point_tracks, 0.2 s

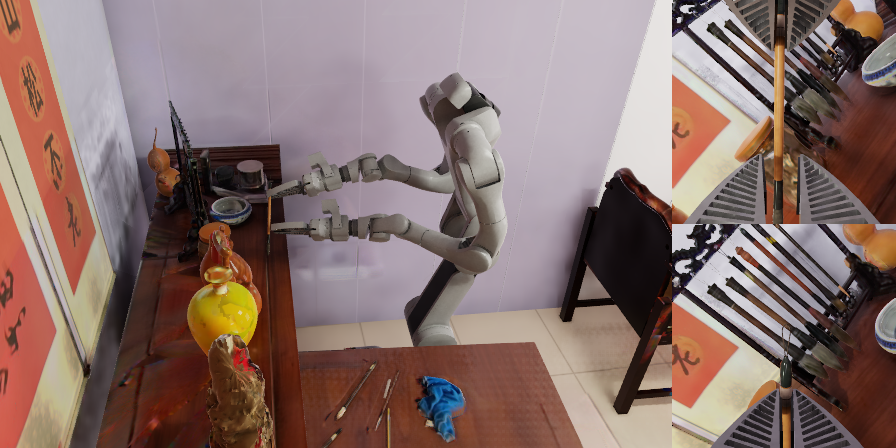R -215 -99 1966, -96 27 4, 11 26 96, 8. L -193 15 1933, -99 2 12, 12 27 96, 29. Camera 1486, 0 -83 -56
0: (306.1, 184.5, 1.961)
1: (270.5, 192.9, 1.952)
2: (272.3, 195.5, 1.979)
10: (313.1, 228.1, 1.919)
11: (278.4, 230.7, 1.957)
12: (275.2, 226.7, 1.909)

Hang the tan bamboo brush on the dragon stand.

0: (297.0, 174.6, 1.971)
1: (261.7, 183.3, 1.962)
2: (262.8, 184.7, 1.982)
10: (324.1, 229.9, 1.911)
11: (289.3, 232.9, 1.951)
12: (285.9, 228.5, 1.899)
